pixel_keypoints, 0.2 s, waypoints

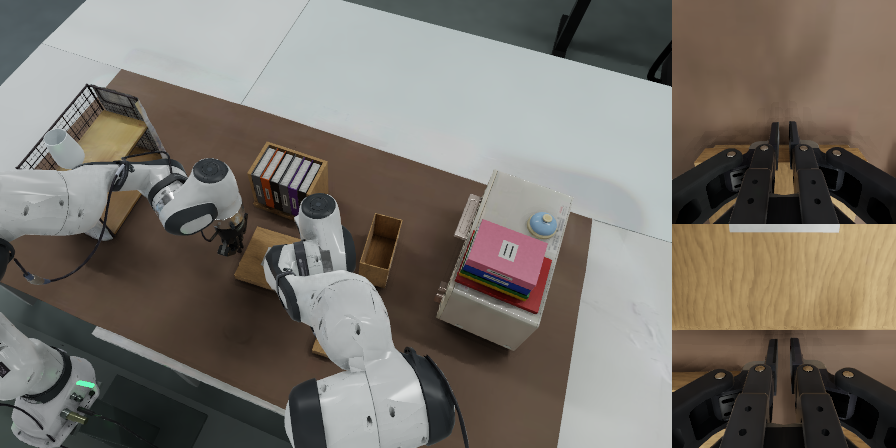R -30 131 1260, 0 50 87, 32 -82 47, 12. L -260 61 1300, 0 50 87, 32 -82 47, 11. Camera 1189, 0 -50 -87

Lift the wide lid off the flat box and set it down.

R487545503486582503489570501 L396503503408527505401546502
